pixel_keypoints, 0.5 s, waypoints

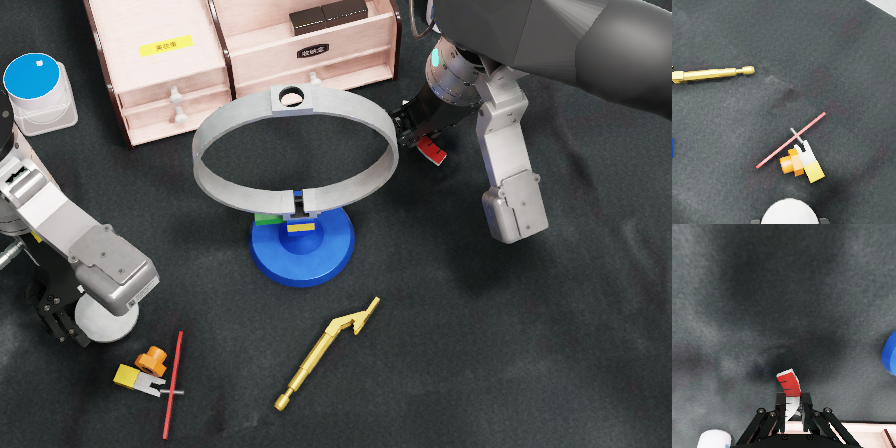R 80 -87 963, -16 23 96, -90 37 -24, 14. L -203 74 895, 25 62 74, -67 67 -33, 55. Camera 860, 0 -45 -89

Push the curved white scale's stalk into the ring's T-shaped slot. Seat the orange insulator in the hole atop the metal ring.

R618280487592344487573355491 L199493508225672505297569509
